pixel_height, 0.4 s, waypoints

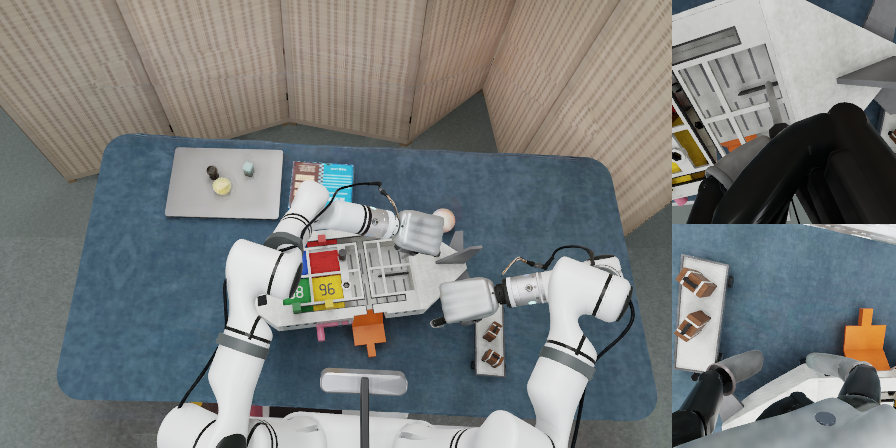R 258 1137 269, -7 98 -18, -99 -9 -12, 35, tips 2 96 125, -7 128 147, -14 80 85, -30 80 74, -46 82 67. L 183 1118 423, 0 100 -10, 99 -1 -16, 18, tips 7 98 119, 27 115 142, 22 86 74, 40 82 70, 57 84 61. Camera 1337, 1 92 40, 100 -1 0

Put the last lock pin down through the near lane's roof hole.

R453323199500500500505t500500499i500499500 L384251280490502493482r500500500l500500500
